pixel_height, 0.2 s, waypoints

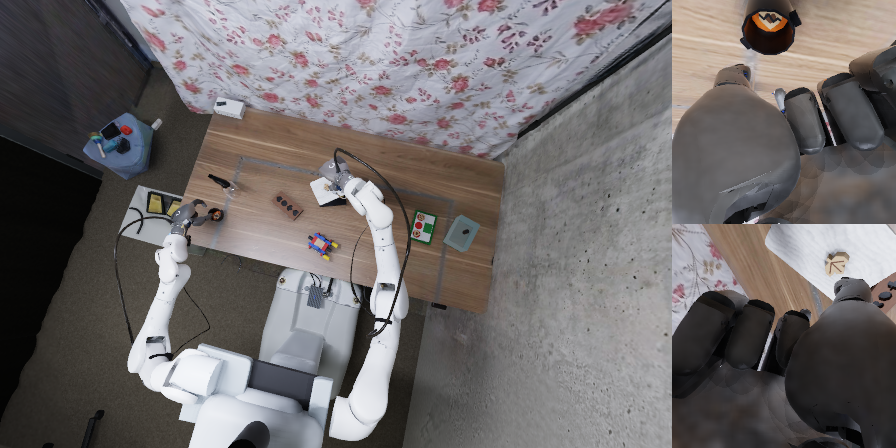R -28 1035 377, -2 100 5, 37 5 -93, 38, tips -29 -146 235, -26 -192 234, 0 -139 141, 17 -145 132, 34 -150 121. L -550 1191 298, 28 94 19, -64 3 77, 36, tips -43 146 235, -42 192 234, -8 139 139, 10 147 132, 30 150 125. Camera 1305, 0 98 20, 100 0 0

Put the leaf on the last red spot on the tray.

R327182256500498500502t500500500i500500500 L207211115500500500503t500501500i500499500m500500500
